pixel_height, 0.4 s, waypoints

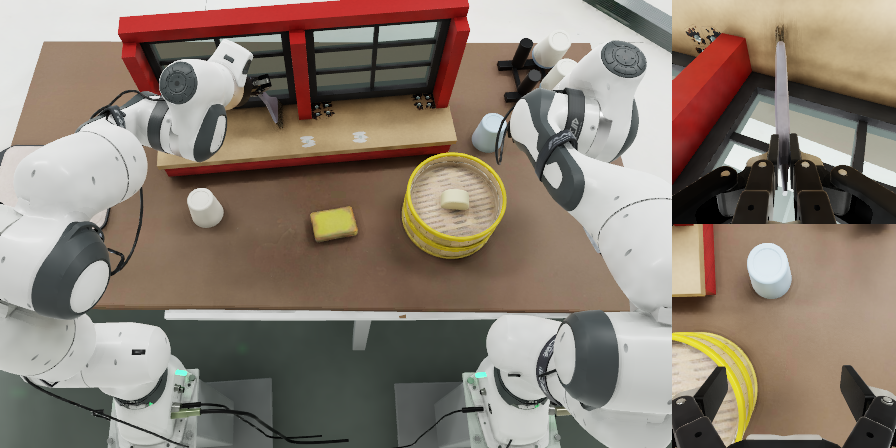R 418 929 635, -2 96 27, 100 0 7, 88. L -190 946 778, 23 78 59, -93 34 -9, 11. Camera 1135, -1 91 42, 100 1 0

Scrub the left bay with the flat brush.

R534137205500500500500 L260092176497501505489
